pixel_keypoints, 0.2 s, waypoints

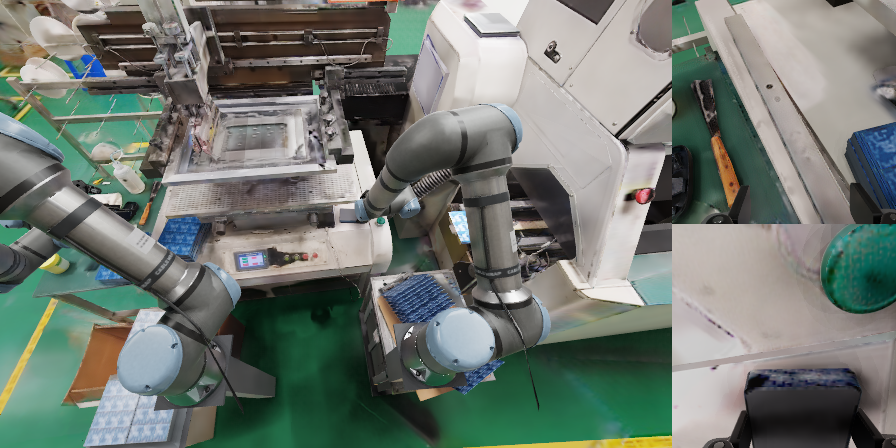R 98 -40 1181, -44 49 75, -3 83 -55, 70. L -778 -53 991, 18 -8 98, 95 27 -16, 70. Camera 998, 2 -56 -83

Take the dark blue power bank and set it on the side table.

R537461492522477483522491502 L257481500303485499281473501
